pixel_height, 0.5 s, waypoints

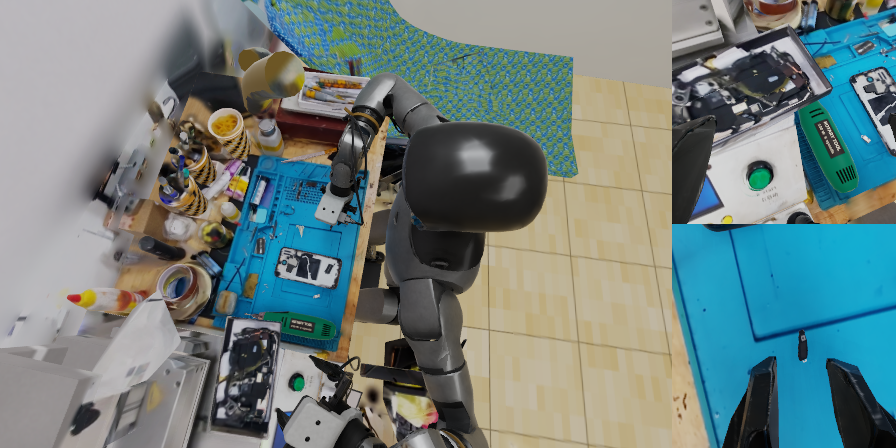R -5 733 240, -15 92 -37, -92 1 39, 24. L -55 518 -95, -68 59 44, 53 -3 85, 82. Camera 776, 0 96 30, 100 0 0

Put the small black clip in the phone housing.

R334218038501500500501 L299387258500500500500
